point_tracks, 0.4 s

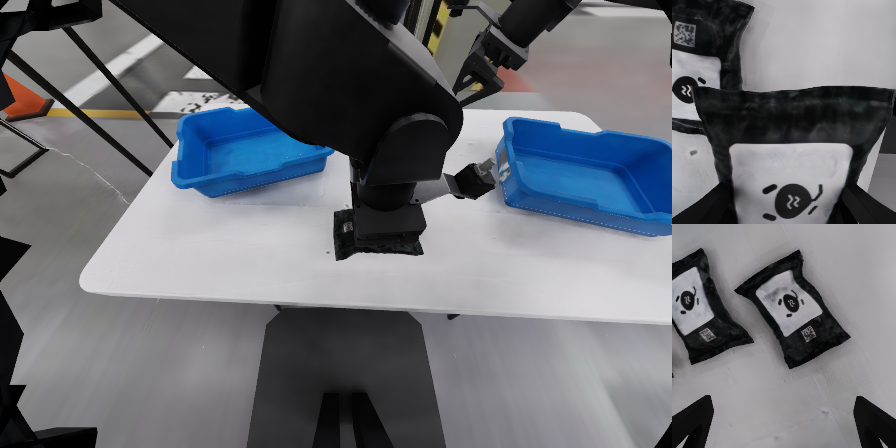R 224 -241 348, -29 33 90, 48 -76 44, 84. L 59 5 277, 9 47 88, 3 88 -47, 54. Base. Camera 331, 0 -50 -87
0: (538.6, 4.7, 0.240)
1: (451.0, 107.8, 0.325)
2: (462.3, 82.0, 0.371)
10: (388.6, 167.5, 0.171)
11: (379.5, 251.3, 0.259)
12: (372.9, 206.2, 0.295)
base: (0.000, 0.000, 0.000)

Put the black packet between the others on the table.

0: (538.5, 4.7, 0.240)
1: (450.9, 107.9, 0.325)
2: (462.3, 81.9, 0.371)
10: (399.0, 202.2, 0.189)
11: (386.3, 257.6, 0.285)
12: (383.3, 237.5, 0.301)
base: (0.000, 0.000, -0.001)
